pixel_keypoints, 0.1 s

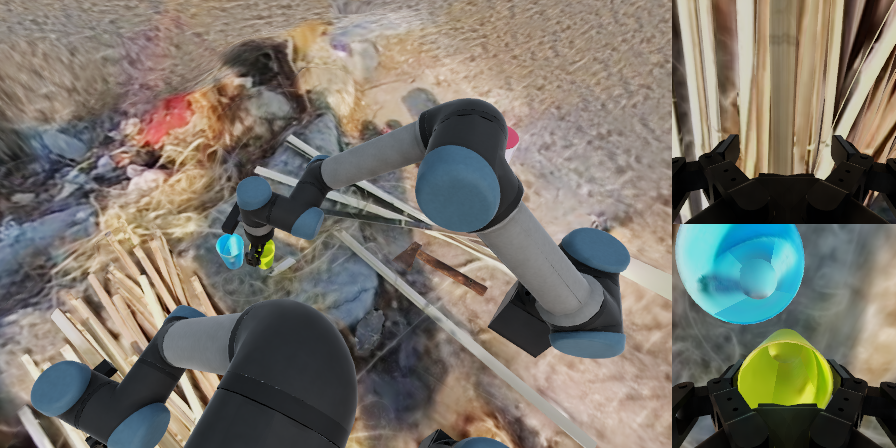R -207 75 1046, -10 51 86, 32 -80 51, 69. L -408 420 779, 2 62 79, 62 -63 47, 85. Camera 1042, 0 -60 -80

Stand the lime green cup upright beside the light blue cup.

R424507498420562494435516502 L281777500
